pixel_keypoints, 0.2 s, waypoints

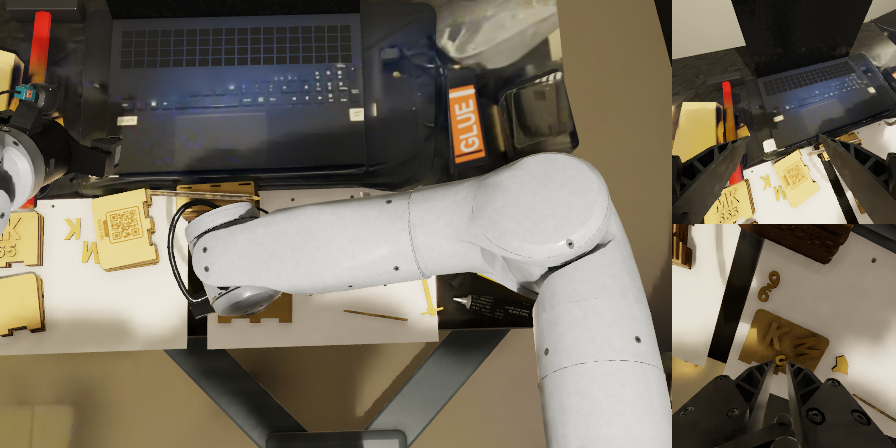R -105 96 1073, 0 24 97, 93 -36 9, 11. L -291 -101 963, 16 -30 94, 96 25 -9, 83. Camera 1092, 0 -25 -97

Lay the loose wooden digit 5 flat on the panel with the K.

R411598505414626504428618504
